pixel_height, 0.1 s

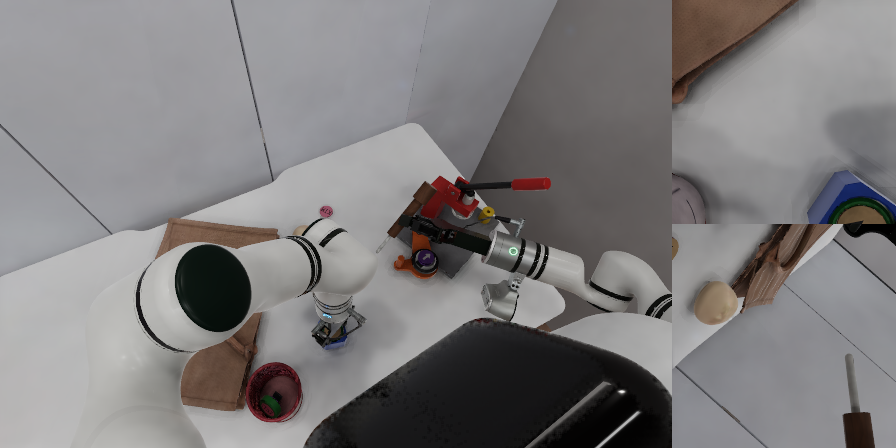R 122 558 337, -93 2 37, -27 -73 -63, 17. L -4 722 195, 0 100 -1, 65 0 76, 40. Camera 776, 0 86 51, 100 0 0

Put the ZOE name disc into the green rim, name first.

R408220218500500500483 L334329053500500500506
